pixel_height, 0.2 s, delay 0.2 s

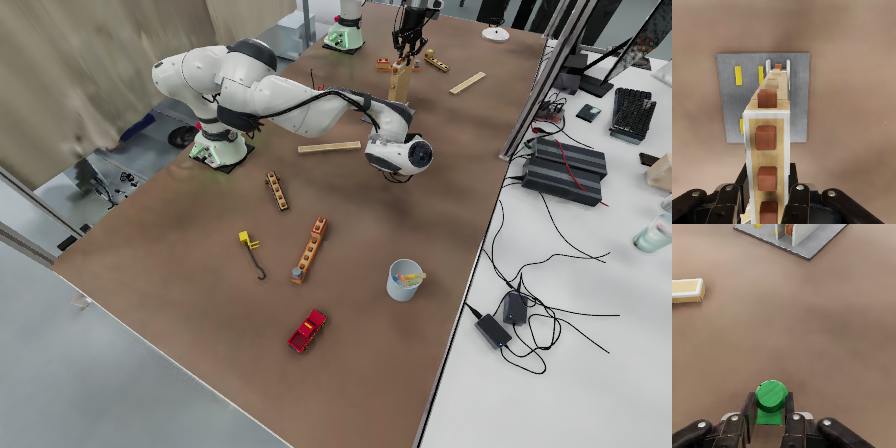R 202 815 828, -2 77 64, 100 -1 4, 28. L 254 596 1186, -10 98 -15, 83 0 -56, 32. Camera 850, -1 82 58, 100 1 0

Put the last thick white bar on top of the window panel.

R393170033504500501473 L404061254500500500468
